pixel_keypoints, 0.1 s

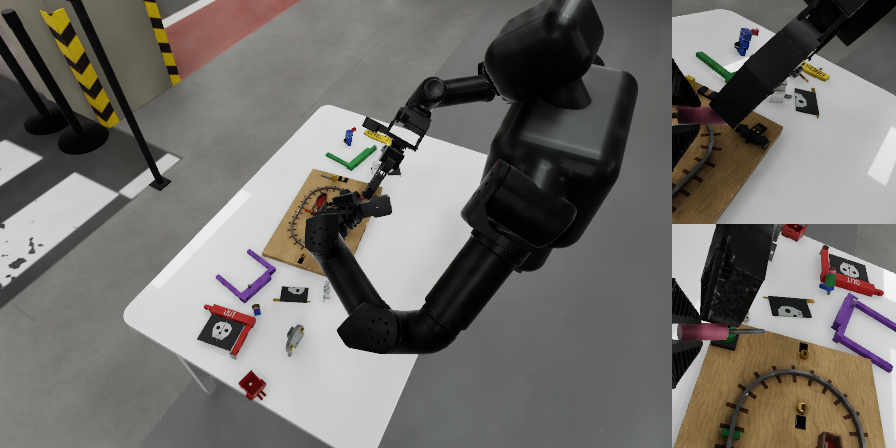R 90 -83 1207, -53 83 16, 1 -19 98, 11. L 63 -70 1197, 25 -25 94, 23 95 19, 11. Camera 1082, 0 -63 -78

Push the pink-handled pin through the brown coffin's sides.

R552407500531459505530458496 L512477500522469499520460501
